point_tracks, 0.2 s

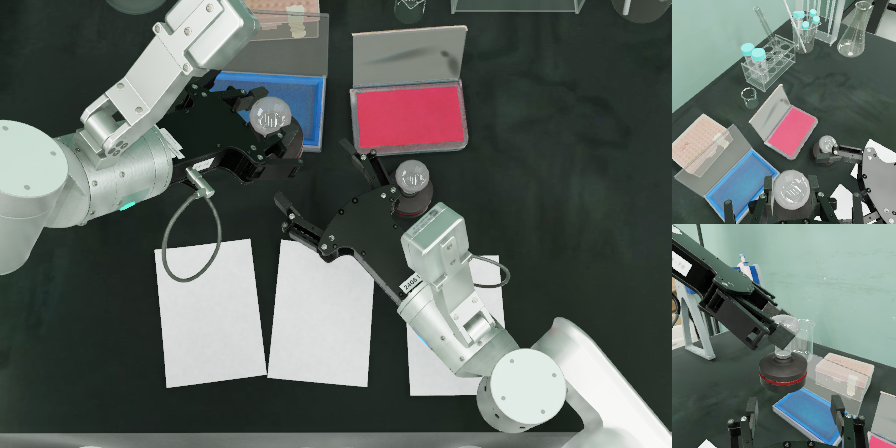R -16 -40 741, -65 -71 27, 76 -62 20, 70. L -58 -88 685, 57 -29 77, 67 71 -22, 34. Camera 859, 1 -31 -95
0: (408.7, 276.1, 0.709)
1: (279.9, 210.0, 0.732)
2: (355.9, 149.1, 0.750)
10: (160.1, 151.0, 0.593)
11: (287.3, 140.9, 0.679)
12: (245.1, 96.2, 0.691)

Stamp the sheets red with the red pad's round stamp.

0: (446.0, 282.6, 0.705)
1: (314.2, 224.8, 0.738)
2: (387.7, 161.3, 0.757)
10: (152.3, 142.2, 0.595)
11: (266.8, 118.9, 0.685)
12: (251.3, 102.5, 0.689)
